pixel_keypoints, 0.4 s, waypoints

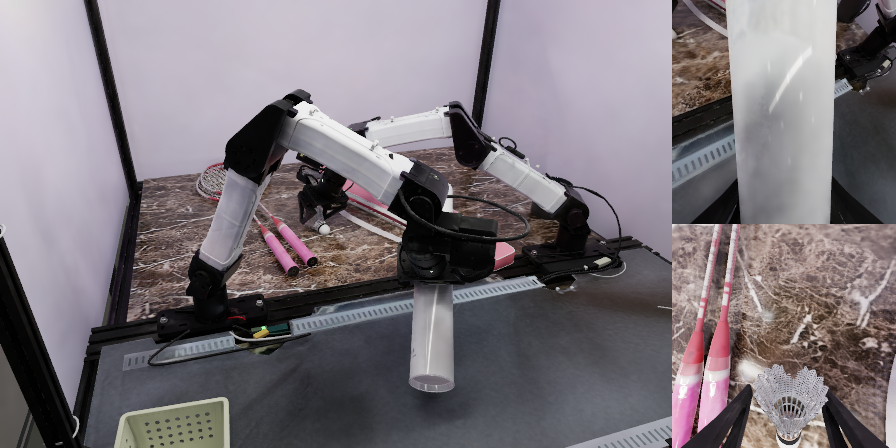R -56 -18 1236, -38 66 65, 78 -15 61, 65. L 172 88 856, 26 35 90, 96 -5 -27, 62. Camera 618, 0 -87 -49

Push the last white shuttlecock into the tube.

R496440502466494504490487499 L591545500619574501576575499
